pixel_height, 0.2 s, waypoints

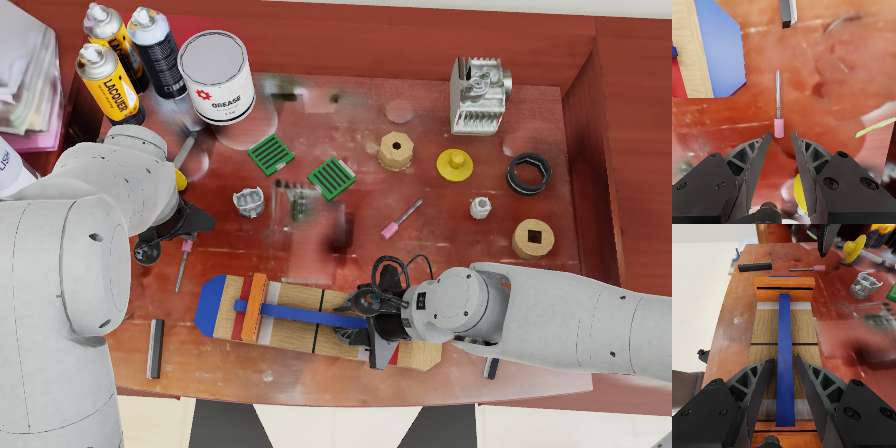R 4 925 218, -65 75 11, 16 -1 99, 34. L -249 922 353, 1 100 7, -99 0 16, 30. Camera 972, 0 93 38, 100 0 0

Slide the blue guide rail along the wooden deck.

R338320046500500501501 L181237050500500500501
